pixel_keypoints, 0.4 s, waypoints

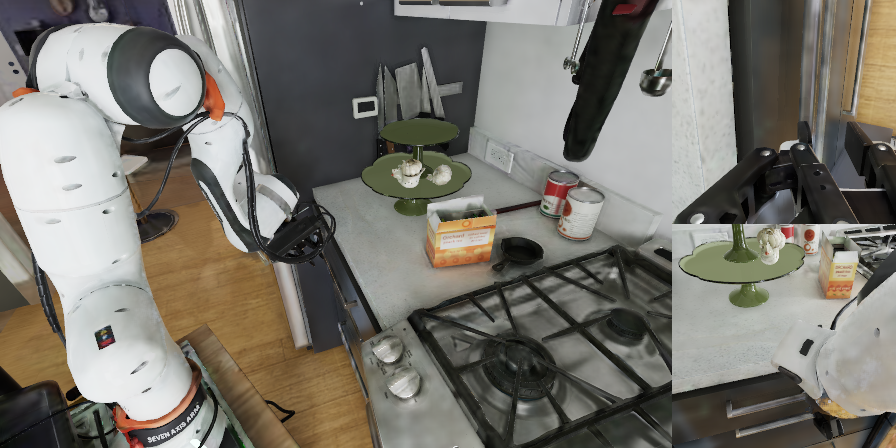R -56 99 992, 53 62 58, -80 60 9, 31. Camera 584, -11 -82 -56

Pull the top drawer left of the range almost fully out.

R468523535497553532486566532
